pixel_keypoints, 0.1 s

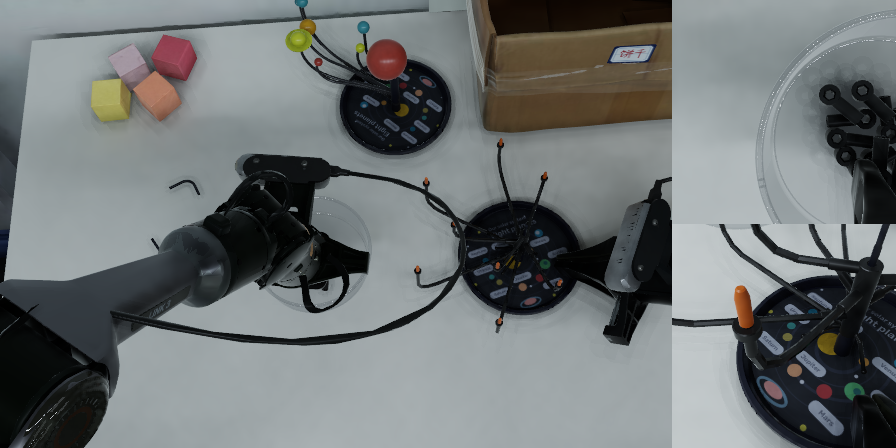R 235 41 909, -73 -5 68, 38 -86 34, 0. L -31 40 922, 13 15 98, 99 8 -14, 9. Camera 884, -11 -40 -91

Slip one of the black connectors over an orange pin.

R848584504730582505736556505 L442514453479538459459535459
